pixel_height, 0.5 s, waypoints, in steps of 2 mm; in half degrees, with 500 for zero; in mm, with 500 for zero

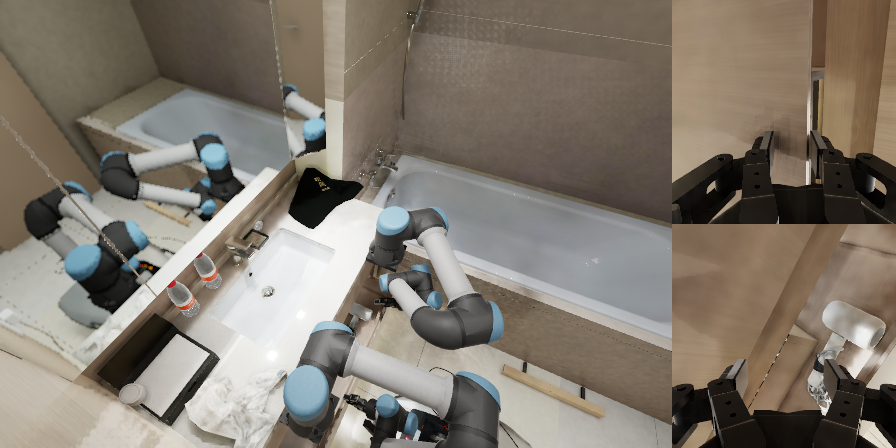R 221 1377 706, -66 68 31, 74 65 14, 60. L 58 1503 324, -77 51 39, -45 -86 24, 29. Camera 1742, 0 75 66, 100 0 0

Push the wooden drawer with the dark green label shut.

R382303183500500500499 L340394119500500501501
